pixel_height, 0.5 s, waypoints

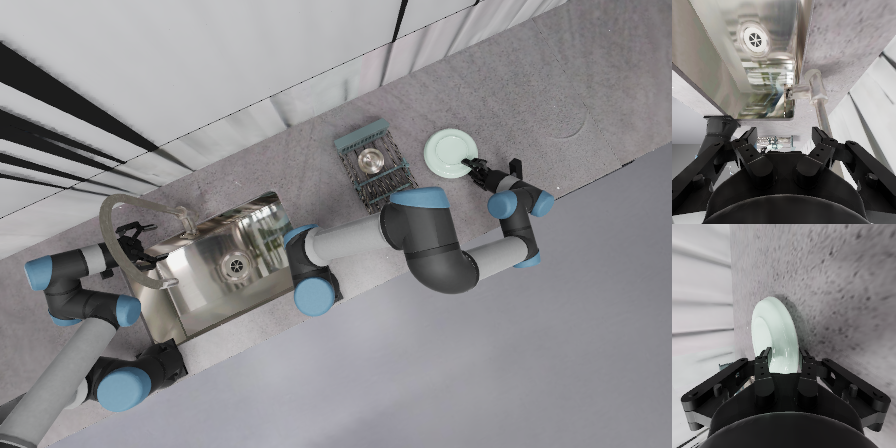R 461 1154 306, -48 66 57, 43 75 -50, 42. L -536 998 37, 64 70 30, -43 0 90, 85. Camera 1422, -1 100 9, 100 1 0

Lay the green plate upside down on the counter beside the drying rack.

R473172273500500500501 L160241424500500500501
